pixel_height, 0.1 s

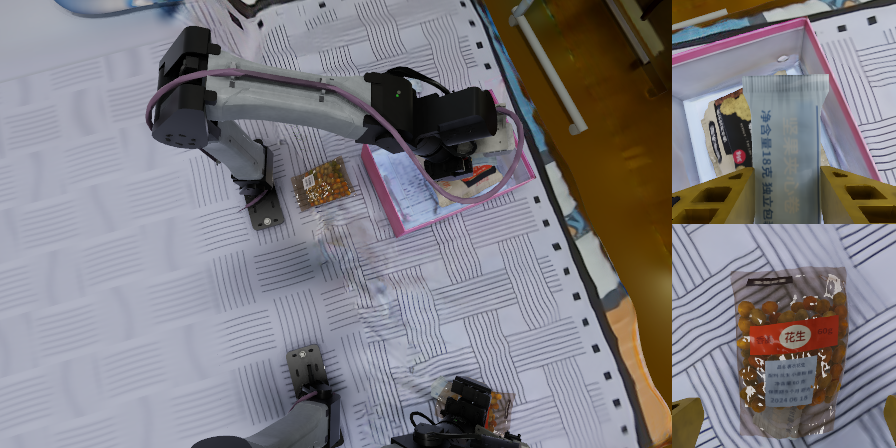R 239 714 -243, 52 85 -6, -24 8 -97, 94. L 220 619 216, 64 76 5, 8 0 -100, 30. Camera 804, 0 99 16, 100 0 0

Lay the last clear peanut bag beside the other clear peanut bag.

R476422097498498495501 L447121190505497495496
